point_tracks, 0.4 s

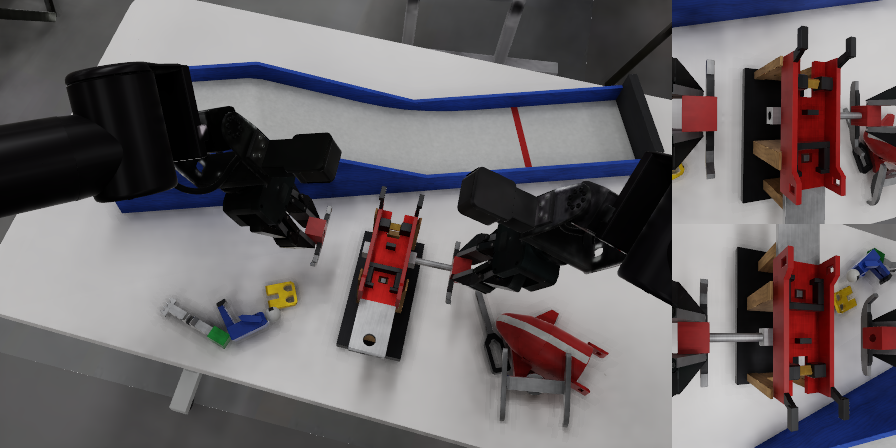R 164 54 822, -48 28 83, 23 -87 43, 24. L -40 8 845, 48 49 72, -23 87 -44, 24. Camera 853, 0 -44 -90
0: (542.7, 242.7, 0.722)
1: (467.7, 284.2, 0.813)
2: (472.9, 251.8, 0.831)
10: (248.9, 178.9, 0.758)
11: (299.7, 246.1, 0.835)
12: (308.6, 215.4, 0.855)

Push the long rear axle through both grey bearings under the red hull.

0: (532.9, 241.4, 0.724)
1: (459.9, 273.9, 0.819)
2: (462.5, 259.2, 0.827)
10: (248.9, 179.0, 0.758)
11: (302.2, 237.8, 0.841)
12: (306.3, 223.9, 0.849)
